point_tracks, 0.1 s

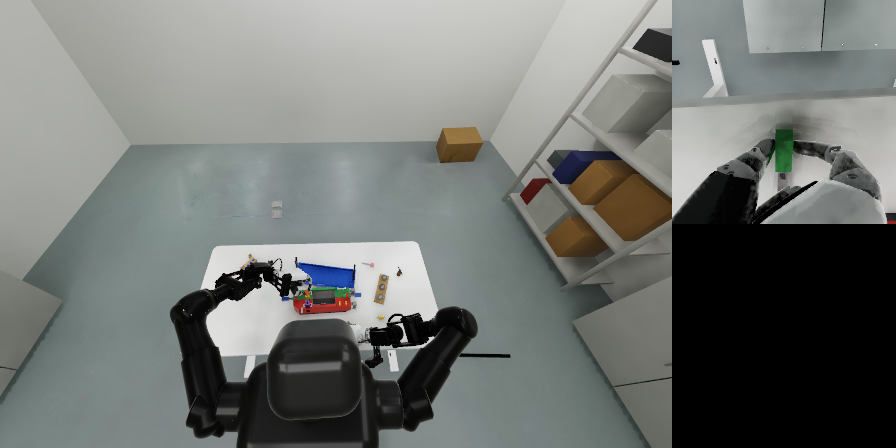R 51 494 1059, -2 54 84, -100 -3 -1, 13, tips -1 129 191, -1 165 211, -15 121 160, -37 126 155, -59 132 151. L -123 288 1066, 47 82 33, 66 -58 49, 14, tips 6 110 200, 7 160 212, 18 115 159, 40 119 155, 62 123 151. Camera 1141, 2 -63 -77
0: (350.2, 337.3, 0.958)
1: (352.2, 342.2, 1.059)
2: (344.3, 342.0, 1.058)
3: (-0.001, 0.129, 0.191)
4: (-0.001, 0.165, 0.211)
5: (-0.015, 0.121, 0.160)
6: (-0.037, 0.126, 0.155)
7: (-0.059, 0.132, 0.151)
10: (291.8, 270.9, 1.026)
11: (309.7, 289.6, 1.074)
12: (303.9, 295.3, 1.058)
13: (0.006, 0.110, 0.200)
14: (0.007, 0.160, 0.212)
15: (0.018, 0.115, 0.159)
16: (0.040, 0.119, 0.155)
17: (0.062, 0.123, 0.151)

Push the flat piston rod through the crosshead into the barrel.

0: (350.3, 337.3, 0.953)
1: (350.7, 342.1, 1.054)
2: (345.9, 342.0, 1.054)
4: (-0.001, 0.164, 0.211)
10: (291.8, 270.9, 1.026)
11: (308.5, 290.8, 1.071)
12: (305.1, 294.2, 1.061)
